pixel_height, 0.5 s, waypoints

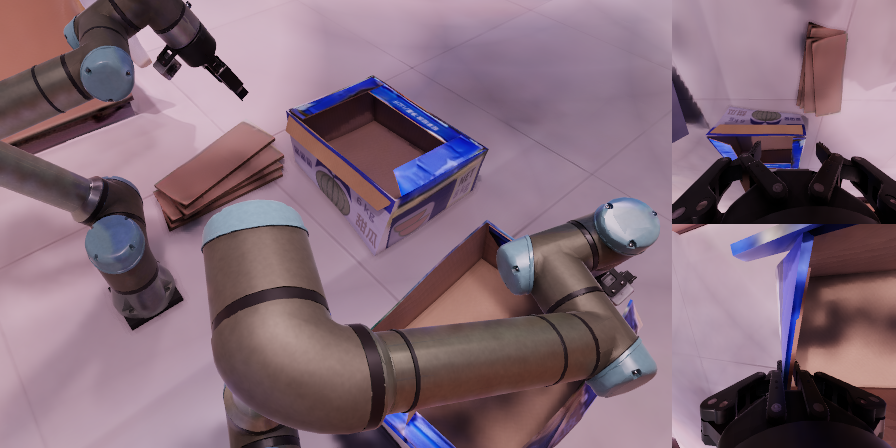R 411 743 486, 11 94 33, -77 29 -57, 19. L -229 583 892, 36 88 31, -64 -1 77, 88. Camera 1009, 0 76 64, 100 0 0

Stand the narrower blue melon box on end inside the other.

R580199461543500444481
